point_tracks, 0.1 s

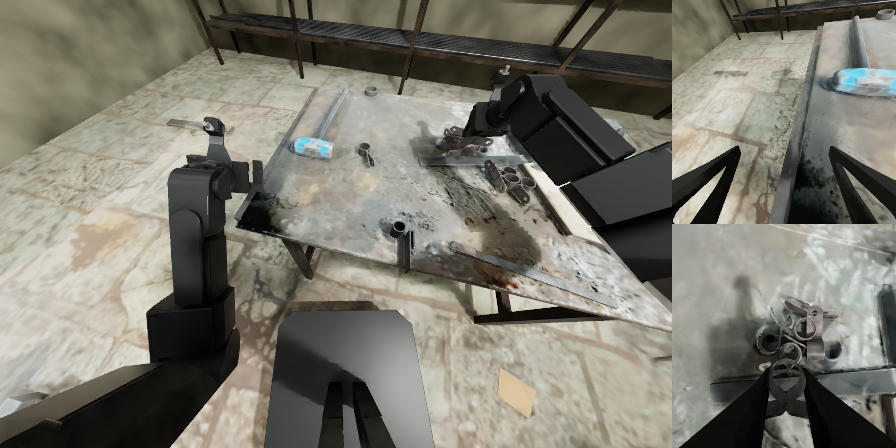R 389 -260 537, 4 -3 100, 100 3 -4, 36. L -240 -136 464, -8 -44 89, 99 6 12, 99. Base. Camera 420, -1 -49 -87
0: (509.0, 108.5, 0.417)
1: (462.0, 132.8, 0.538)
2: (482.2, 133.1, 0.536)
10: (214.8, 180.2, 0.357)
11: (263.7, 171.0, 0.471)
12: (212.9, 166.6, 0.457)
base: (0.000, 0.000, 0.000)

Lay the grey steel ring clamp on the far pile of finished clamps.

0: (507.8, 103.1, 0.424)
1: (467.9, 127.6, 0.544)
2: (475.0, 127.7, 0.543)
10: (215.0, 180.2, 0.357)
11: (263.8, 171.0, 0.471)
12: (213.1, 166.7, 0.457)
